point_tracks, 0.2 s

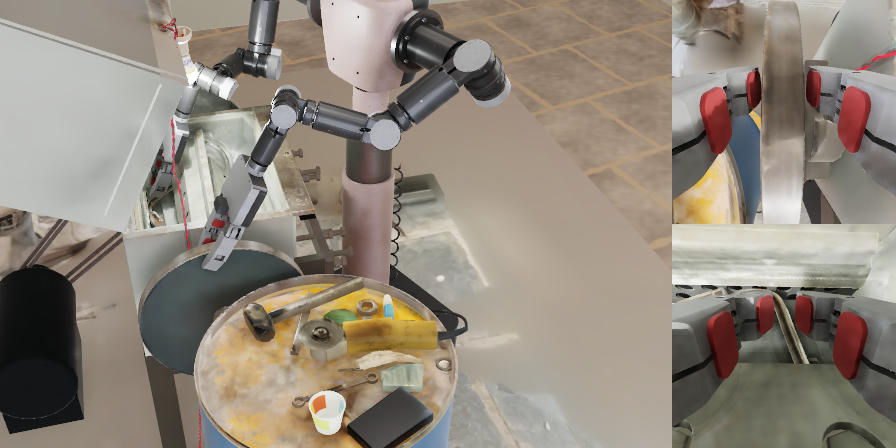R -549 -100 2531, -39 77 51, -23 -62 75, 24. L -308 79 2008, -47 76 45, -25 -60 76, 52. Base. Head -10 60. Camera 1378, 0 -79 -61
0: (166.0, 158.9, 2.470)
1: (155.2, 195.3, 2.514)
2: (154.2, 186.7, 2.547)
10: (228.2, 218.7, 1.955)
11: (205.6, 247.5, 2.036)
12: (209.6, 266.5, 1.981)
base: (0.000, 0.000, 0.000)
head: (-0.172, 1.047)

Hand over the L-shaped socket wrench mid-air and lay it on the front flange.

0: (165.9, 159.6, 2.471)
1: (155.1, 195.9, 2.515)
2: (154.1, 187.4, 2.548)
10: (228.1, 219.6, 1.956)
11: (205.7, 248.3, 2.037)
12: (209.6, 267.4, 1.982)
